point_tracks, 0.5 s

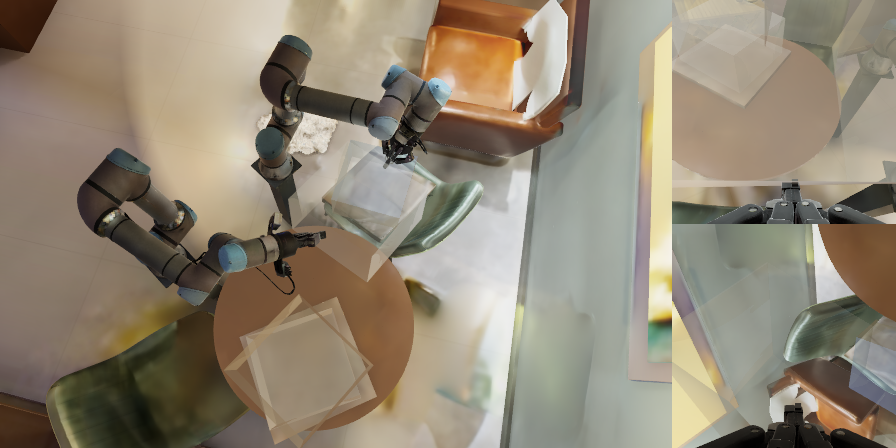R -44 33 1350, 78 -20 59, -61 -8 79, 1. L 170 -201 1481, -42 62 66, -76 -64 11, 0. Camera 1799, 0 -30 -95
0: (288.6, 243.6, 1.279)
1: (323.7, 235.2, 1.342)
2: (319.7, 234.5, 1.358)
10: (405.5, 137.4, 1.402)
11: (384.4, 162.4, 1.482)
12: (389.0, 166.1, 1.480)

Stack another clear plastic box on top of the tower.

0: (261.4, 294.0, 1.131)
1: (301.4, 281.8, 1.198)
2: (297.1, 280.9, 1.214)
10: (386.7, 167.4, 1.280)
11: (363.8, 196.1, 1.346)
12: (369.2, 199.9, 1.344)
